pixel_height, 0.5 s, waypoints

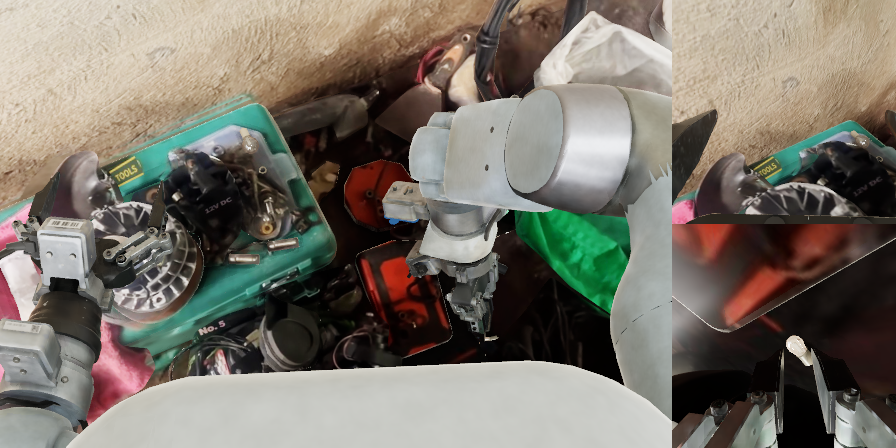R 193 1183 255, 23 85 -48, 42 36 84, 20. L -220 836 332, 9 28 96, 100 -2 -9, 101. Camera 1207, 0 95 32, 100 0 0

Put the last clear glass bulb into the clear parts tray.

R484336015500500500501
